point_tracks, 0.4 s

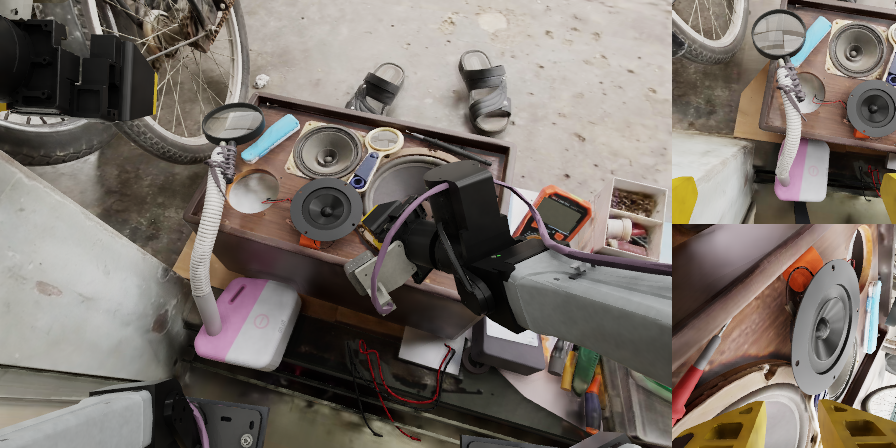R 59 12 556, -54 -12 83, -51 -74 -44, 26. L -226 -118 345, 12 -4 99, 99 8 -12, 94. Camera 565, -6 -45 -89
0: (438.2, 245.6, 0.456)
1: (382.9, 243.4, 0.566)
2: (368.5, 220.4, 0.546)
10: (-64.0, 36.4, 0.226)
11: (148.0, 98.2, 0.338)
12: (34.6, 93.1, 0.352)

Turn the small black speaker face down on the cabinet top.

0: (432.5, 238.4, 0.461)
1: (376.6, 237.9, 0.569)
2: (360.9, 217.2, 0.547)
